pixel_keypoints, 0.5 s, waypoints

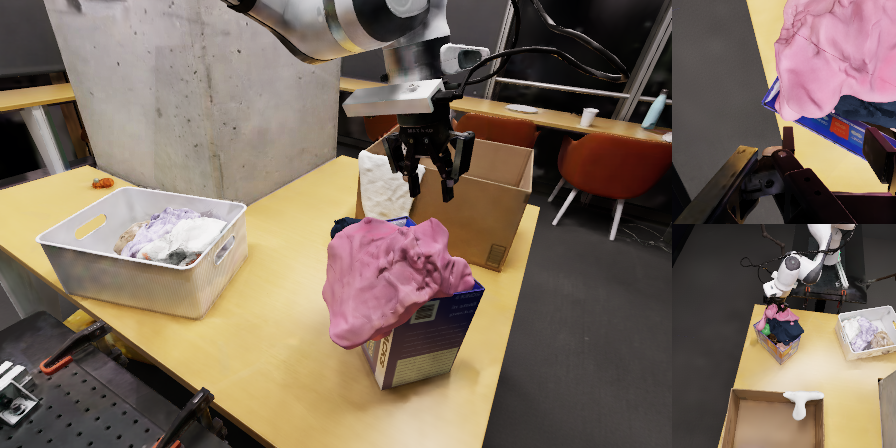R 151 -49 562, 20 88 42, -69 -17 70, 55. Camera 626, 5 -85 -52

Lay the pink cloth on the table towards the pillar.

R603344528634460516589452524
